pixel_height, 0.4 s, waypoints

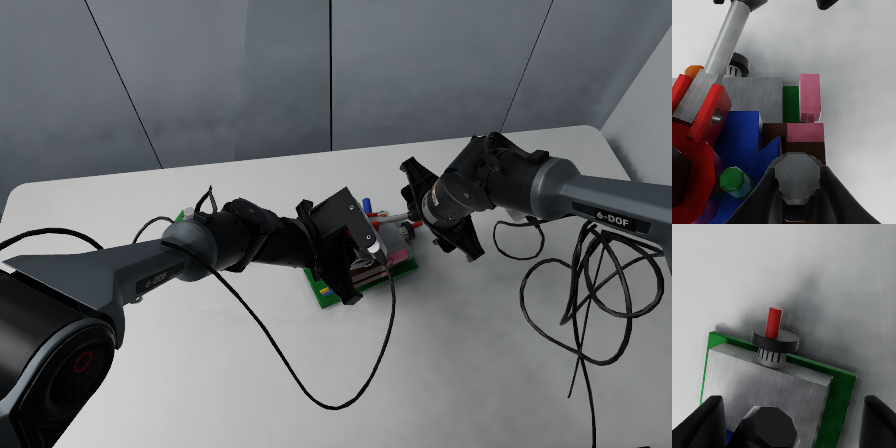R 142 589 398, -5 94 35, 56 32 -77, 59. L 34 590 339, 64 72 29, 41 0 -91, 17. Camera 710, 0 83 55, 100 0 0

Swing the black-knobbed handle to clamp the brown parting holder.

R428235116498503499499 L358255118499500501483
